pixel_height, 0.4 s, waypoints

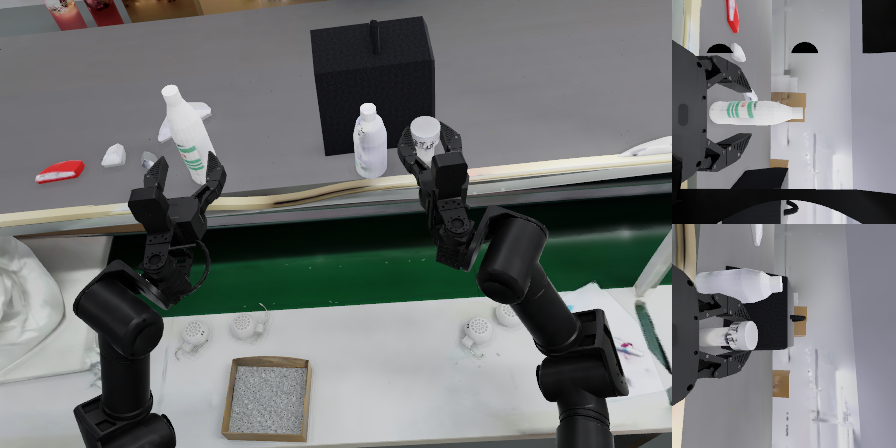R 98 752 706, -13 7 99, 99 0 13, 54. L -337 728 654, -7 7 100, 100 0 7, 82. Camera 1335, -7 83 56, 100 9 0

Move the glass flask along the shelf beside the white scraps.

R426126608500500500485 L188158607500500500501
